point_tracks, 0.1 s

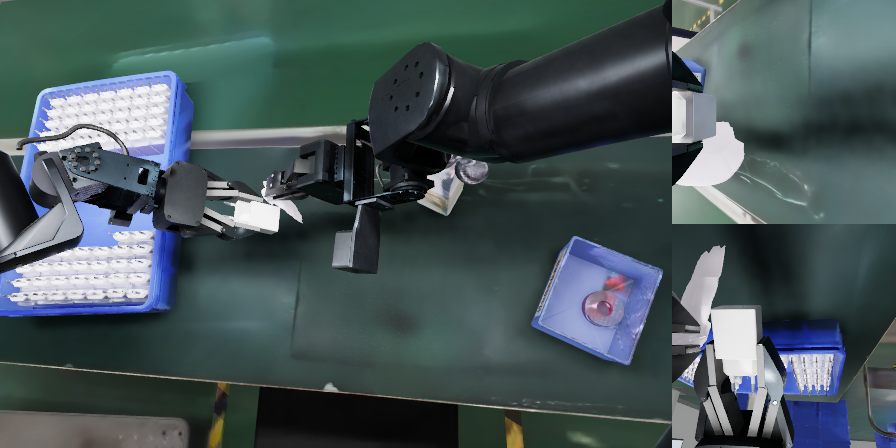R -81 -51 595, -76 12 64, -65 -24 -73, 9. L -122 -13 600, 80 21 56, 6 -96 27, 36. Camera 715, -19 -28 -94
0: (344.6, 170.5, 0.518)
1: (285.7, 190.8, 0.605)
2: (270.2, 184.6, 0.584)
10: (162.0, 193.9, 0.533)
11: (252.0, 196.1, 0.608)
12: (247.5, 234.2, 0.593)

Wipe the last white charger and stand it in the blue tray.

0: (346.1, 189.5, 0.515)
1: (284.8, 207.8, 0.599)
2: (274.1, 203.9, 0.585)
10: (161.7, 192.9, 0.534)
11: (250.0, 206.4, 0.605)
12: (248.5, 220.0, 0.599)
